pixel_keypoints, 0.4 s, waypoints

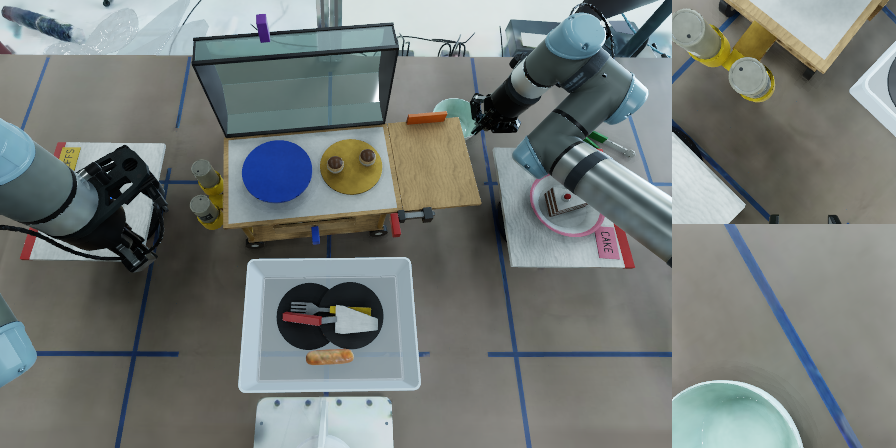R 346 -233 900, -19 24 95, 84 54 3, 3. L -313 40 593, 0 35 94, 70 67 -25, 36. Camera 811, 0 -35 -94

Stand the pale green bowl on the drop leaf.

R680298451644339457650345457 L262498500316553501298521499
